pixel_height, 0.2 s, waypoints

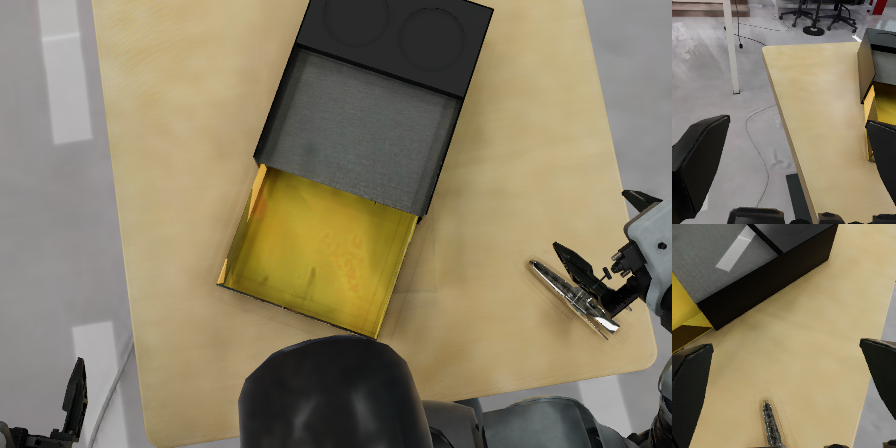R 256 772 120, -48 59 65, 81 3 58, 82. L -290 784 -15, 12 23 97, 99 -5 -12, 82. Camera 968, 0 99 15, 100 0 0

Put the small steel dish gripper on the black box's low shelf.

R601232190498498497488
